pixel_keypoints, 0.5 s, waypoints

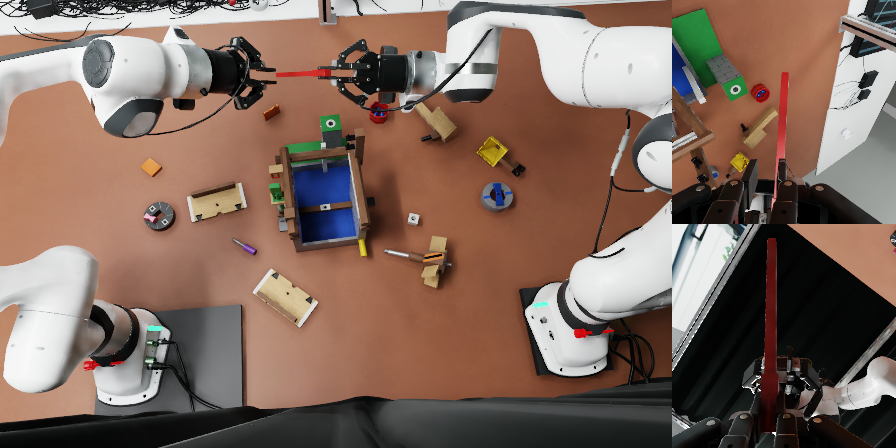R -25 -306 930, -99 2 -11, -1 96 27, 15. L -137 -302 936, 60 -19 77, -1 -97 -23, 21. Camera 1171, -1 -35 -94

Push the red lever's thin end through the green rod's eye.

R588222443530250512534263512 L336293564383316571385336549
